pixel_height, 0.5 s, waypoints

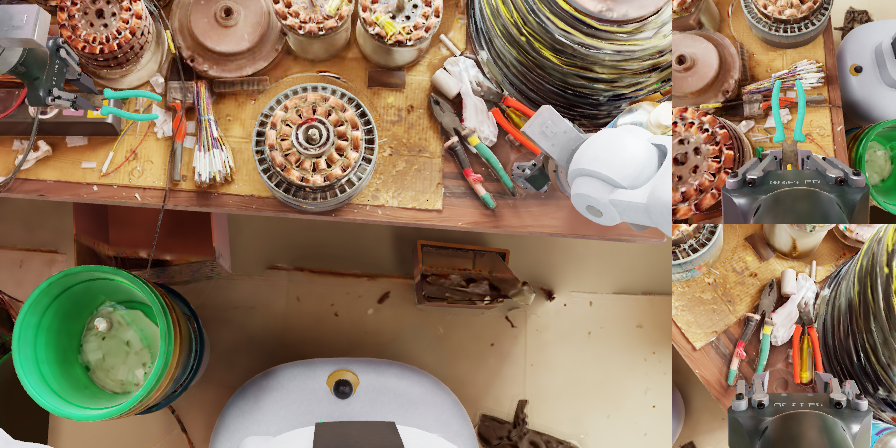R 272 1073 308, -5 93 37, 66 -25 71, 57. L -331 1044 368, 31 95 -4, -11 -1 -99, 19. Camera 1583, 0 98 19, 100 0 0

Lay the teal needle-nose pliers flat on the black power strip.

R546144494500503496501 L067097529500495501481
